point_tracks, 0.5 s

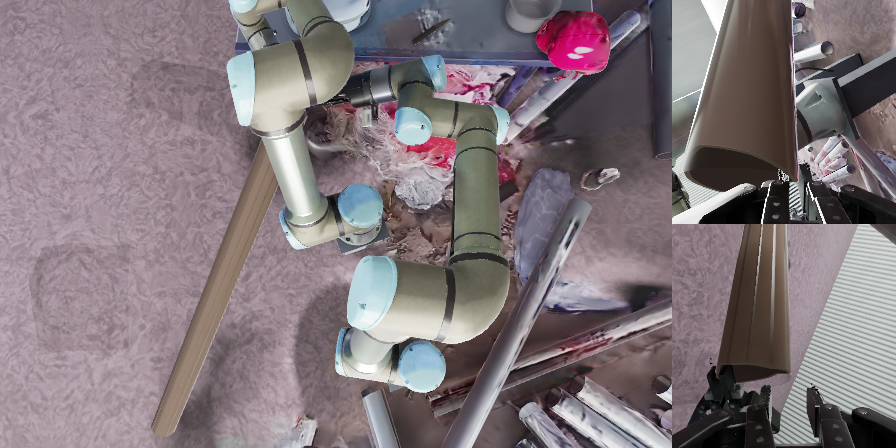R -64 -302 970, -90 5 44, -42 18 -89, 32. L -102 -313 1076, 47 88 7, 32 -24 92, 11. Camera 1661, 0 -18 -98
0: (354.9, 91.5, 0.917)
1: (315.0, 102.2, 0.993)
2: (304.9, 100.2, 0.947)
10: (277.6, 69.3, 1.067)
11: (301.0, 109.4, 1.090)
12: (296.4, 109.2, 1.061)

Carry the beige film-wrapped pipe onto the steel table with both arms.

0: (335.7, 87.4, 0.936)
1: (298.0, 97.9, 1.012)
2: (287.2, 95.5, 0.966)
10: (277.6, 69.4, 1.067)
11: (300.2, 109.4, 1.085)
12: (297.2, 109.3, 1.066)
